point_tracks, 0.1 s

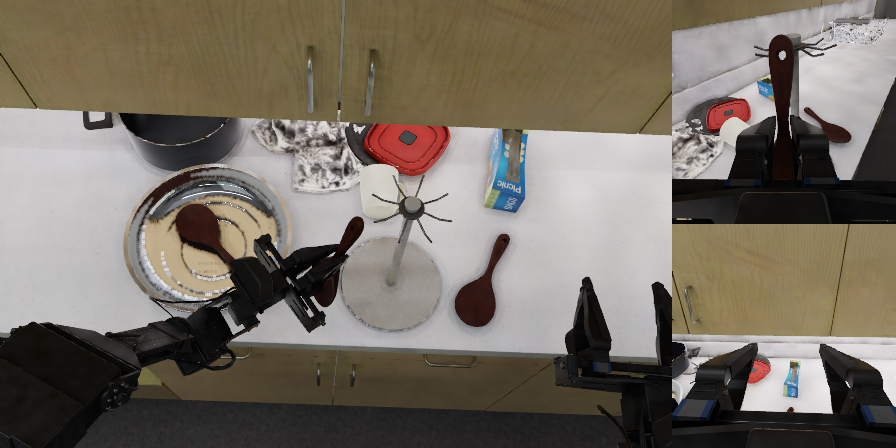R 300 69 598, 8 -92 39, 100 7 -4, 65. L 2 45 850, 81 -46 36, 57 76 -31, 13. Camera 1021, 2 -47 -88
0: (637.9, 410.3, 0.551)
1: (582.0, 287.2, 0.600)
2: (664.8, 293.3, 0.597)
10: (268.5, 295.0, 0.807)
11: (344.1, 263.0, 0.845)
12: (331.3, 245.6, 0.855)

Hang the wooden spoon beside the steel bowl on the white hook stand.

0: (637.9, 410.3, 0.551)
1: (582.1, 287.1, 0.600)
2: (664.8, 293.3, 0.597)
10: (269.8, 292.3, 0.813)
11: (342.4, 256.6, 0.852)
12: (334.8, 246.1, 0.858)
